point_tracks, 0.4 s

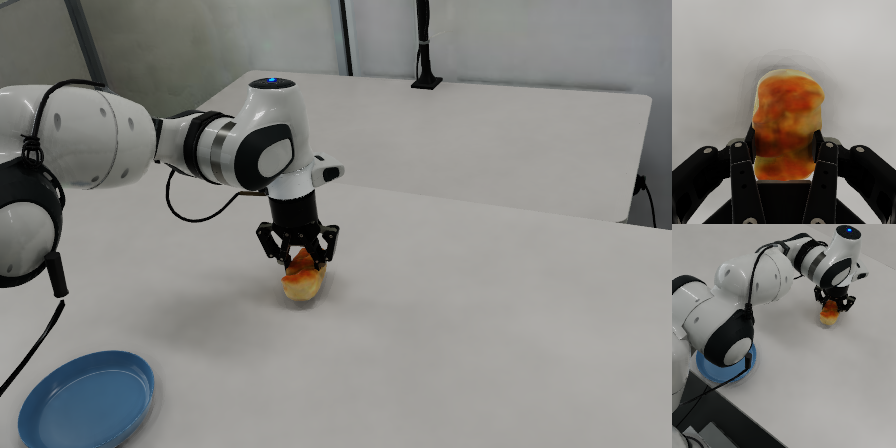R -56 83 1139, 10 84 54, 97 5 -25, 50. Camera 731, -12 -82 -55
0: (294.7, 213.6, 1.074)
1: (284.8, 270.8, 1.148)
2: (323.5, 273.4, 1.130)

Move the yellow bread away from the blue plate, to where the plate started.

0: (300.1, 218.1, 1.083)
1: (281.0, 273.3, 1.163)
2: (339.8, 276.7, 1.135)
